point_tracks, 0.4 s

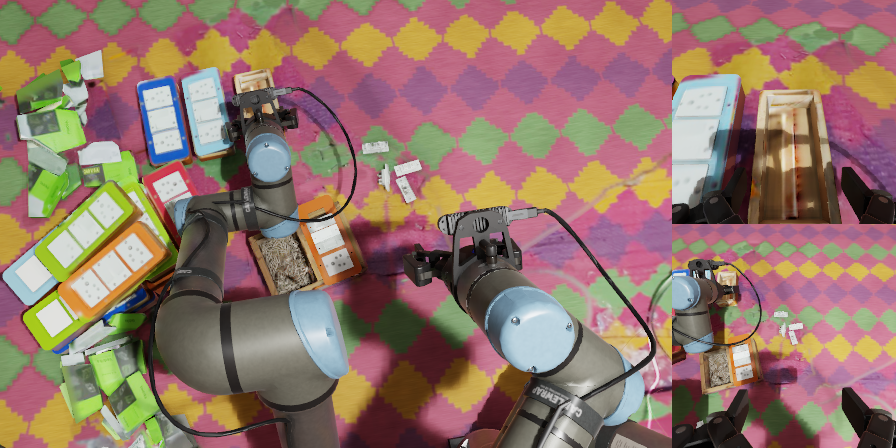R 162 30 902, -8 -26 96, 99 -16 4, 87. L -162 -235 1348, -14 -43 89, 97 -22 6, 87. Camera 1315, 0 -23 -97
0: (473.2, 273.2, 0.786)
1: (412.1, 250.8, 0.899)
2: (485.1, 238.9, 0.904)
10: (263.3, 131.2, 1.241)
11: (285.4, 109.8, 1.351)
12: (236.5, 120.0, 1.345)

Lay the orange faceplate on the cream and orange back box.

10: (262.1, 125.9, 1.215)
11: (284.8, 104.3, 1.324)
12: (234.8, 114.8, 1.319)
